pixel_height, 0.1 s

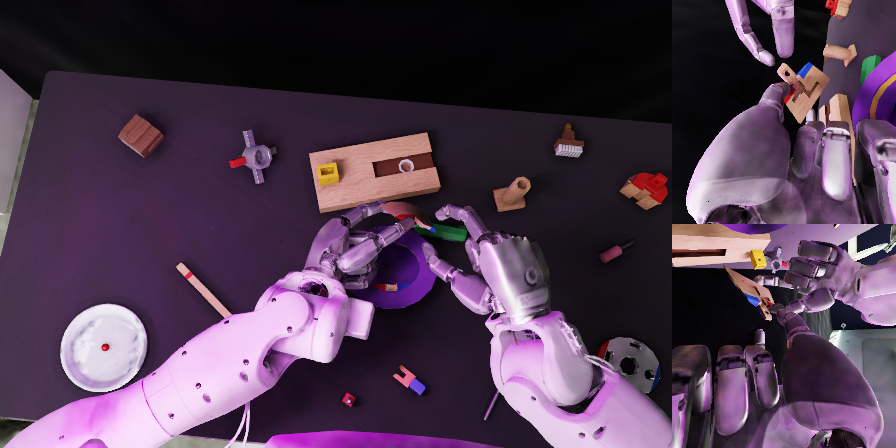R 136 762 190, -66 51 55, -38 41 -83, 35, tips -48 -74 199, -45 -117 200, -24 -78 97, -4 -79 90, 16 -86 80. L 92 805 219, 93 4 36, -23 83 51, 47, tips -48 73 197, -48 132 197, -24 82 99, -5 83 92, 16 87 82. Camera 953, 0 97 26, 100 0 0

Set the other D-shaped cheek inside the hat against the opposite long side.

R437233191500500500501t500500500i500500500 L400221148500500500453t500500500
